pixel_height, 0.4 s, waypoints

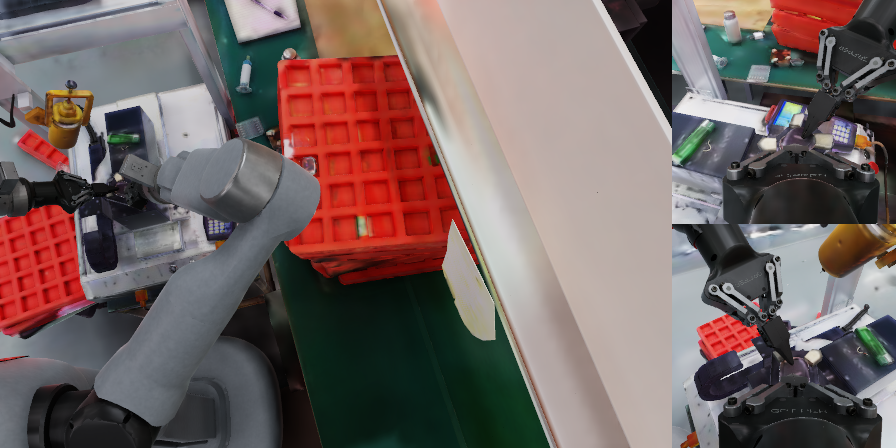R -477 991 370, -69 69 21, 28 -1 96, 0. L -502 991 374, 64 69 33, 46 1 -89, 0. Camera 1168, 0 96 28, 100 0 0

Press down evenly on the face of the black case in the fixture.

R127190181499501499500 L114190175499500502500
